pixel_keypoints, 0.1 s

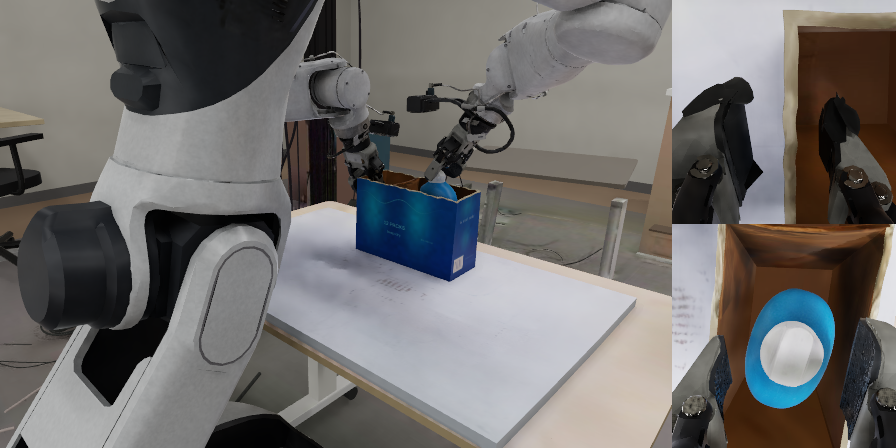R 198 -101 971, -45 66 60, 61 -26 75, 61. L 81 -81 1105, 31 75 58, 71 23 -67, 32. Camera 416, 0 -95 -33

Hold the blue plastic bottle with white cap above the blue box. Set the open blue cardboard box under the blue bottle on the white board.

R637353500589430498610419502 L522378499547448498527441502
